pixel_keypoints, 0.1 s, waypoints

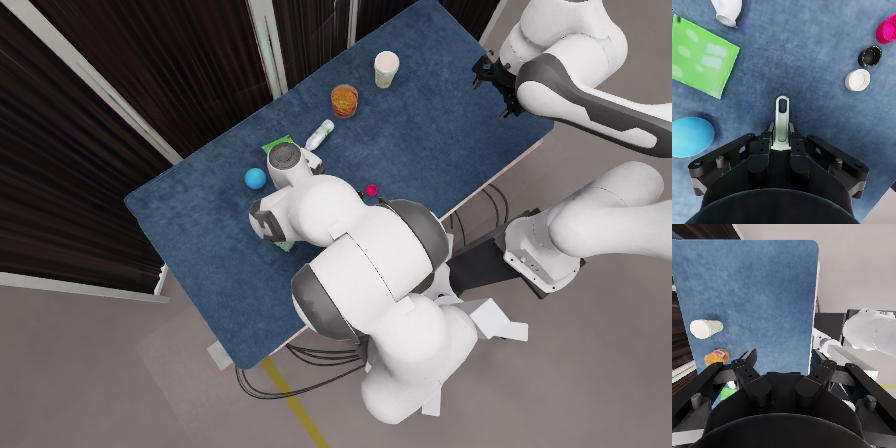R 356 -286 924, -1 22 97, 62 77 -17, 85. L -108 -66 1157, 0 24 97, 83 54 -13, 20. Camera 1144, 1 -24 -97

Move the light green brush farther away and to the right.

L459449510466470510460465508
